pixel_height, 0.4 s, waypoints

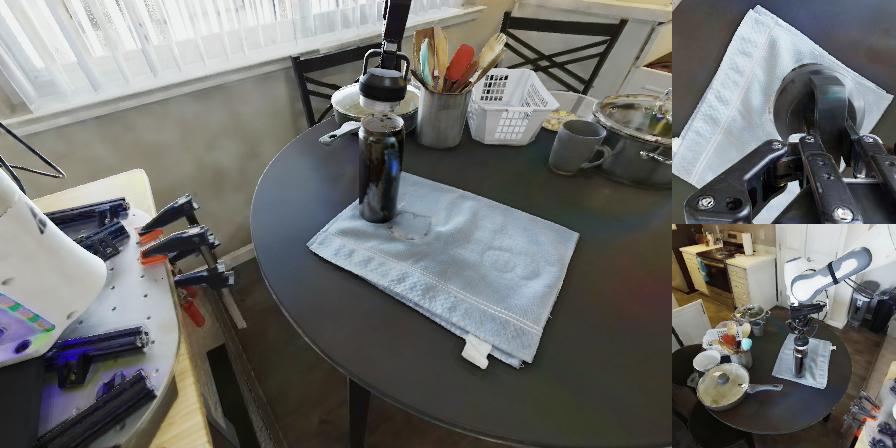R 71 165 542, -14 99 -8, 10 10 99, 20. Camera 482, -4 69 73, 100 5 0

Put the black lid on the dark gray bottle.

R389071299499501496480
